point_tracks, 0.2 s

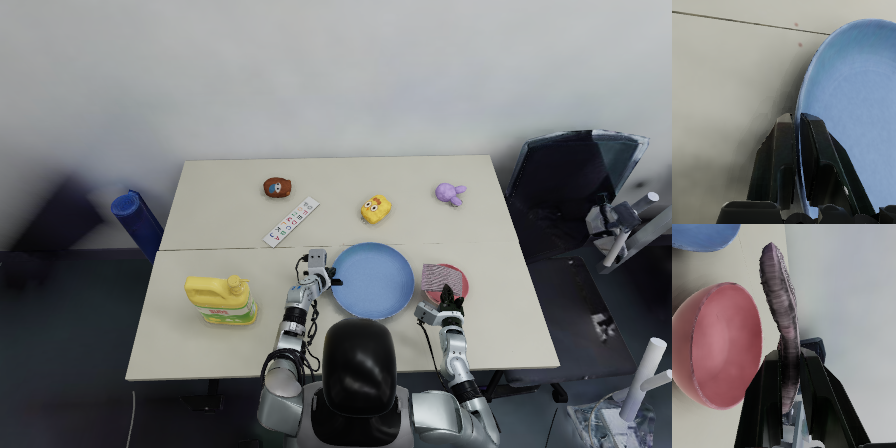R 301 178 1056, 9 -66 74, 13 -73 -67, 10. L -10 142 1184, 38 -20 90, 91 -6 -40, 4. Camera 1098, 1 -55 -84
0: (452.1, 327.1, 0.967)
1: (444.5, 292.7, 1.066)
2: (448.0, 285.9, 1.046)
10: (316.0, 283.7, 1.075)
11: (336.4, 270.2, 1.179)
12: (329.1, 270.3, 1.188)

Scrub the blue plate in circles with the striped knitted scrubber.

0: (443.3, 319.7, 0.966)
1: (431.9, 287.1, 1.067)
2: (433.5, 282.0, 1.055)
10: (316.0, 283.7, 1.075)
11: (335.7, 270.3, 1.180)
12: (329.8, 270.3, 1.188)
